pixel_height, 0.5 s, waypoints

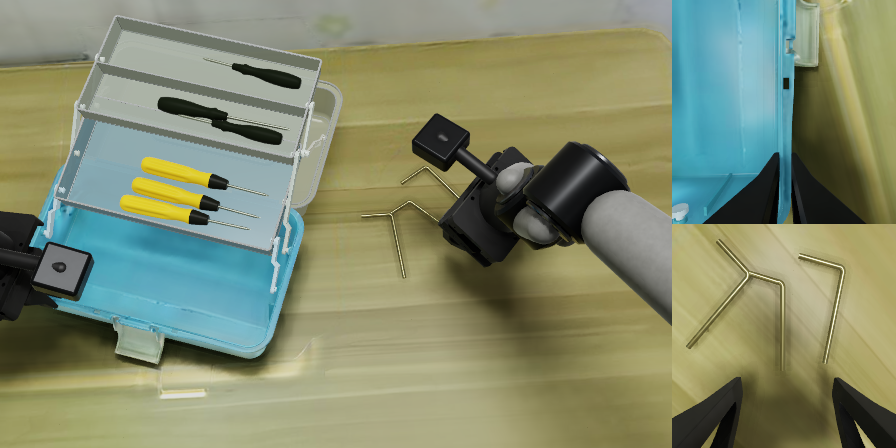R 142 825 351, -25 94 23, 63 -2 78, 56. L -291 808 256, 32 94 -9, -25 -1 -97, 7. Camera 879, 0 92 38, 100 0 0

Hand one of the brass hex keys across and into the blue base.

R463221047499499501501 L048298071500500500493
